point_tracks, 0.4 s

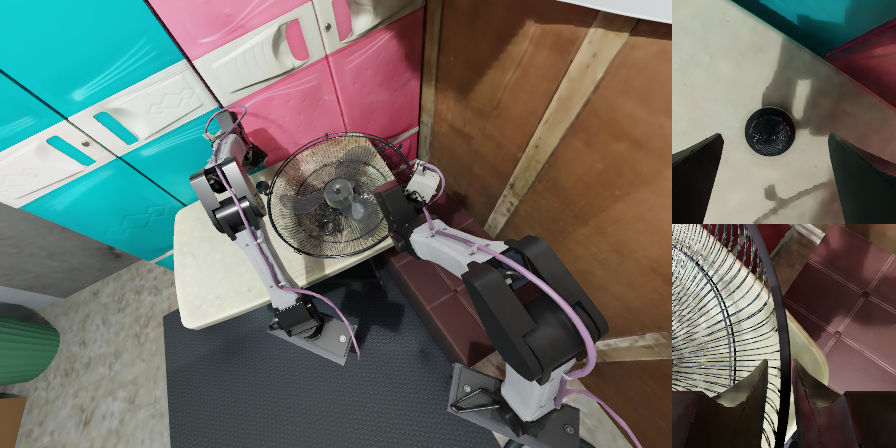R 197 -45 746, 35 -45 82, 90 39 -17, 18. L -294 -179 929, -30 7 95, 59 -77 24, 79. Camera 730, -22 -46 -86
0: (399.9, 228.0, 0.647)
1: (400.1, 205.4, 0.749)
2: (412.9, 210.5, 0.742)
10: (251.5, 162.6, 0.815)
11: (261.0, 162.3, 0.941)
12: (242.1, 182.9, 0.917)

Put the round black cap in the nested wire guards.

0: (406.3, 228.1, 0.642)
1: (410.6, 207.0, 0.741)
2: (417.6, 209.5, 0.736)
10: (257.8, 171.8, 0.846)
11: (266.0, 171.5, 0.973)
12: (247.7, 191.7, 0.946)
